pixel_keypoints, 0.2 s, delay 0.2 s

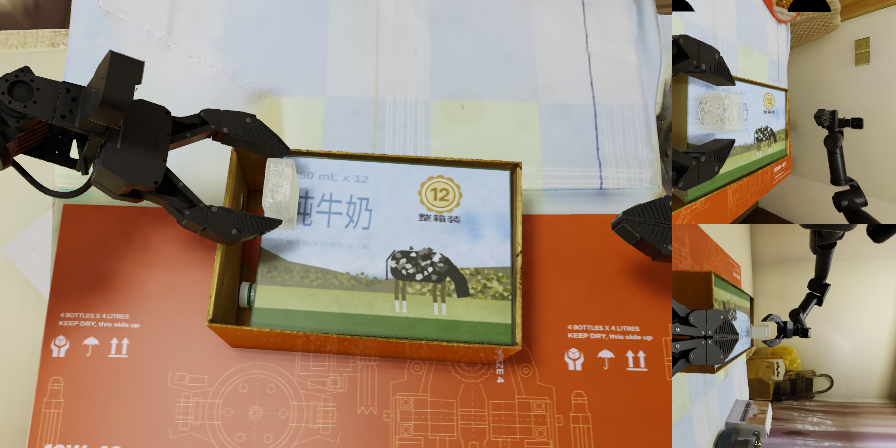R 282 -1 681, -98 -17 6, 18 -94 30, 0. L -58 -35 711, 88 21 43, -8 95 -31, 72. Camera 845, -2 -31 -95

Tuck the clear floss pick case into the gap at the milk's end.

R890530500 L328398490437516500448382502
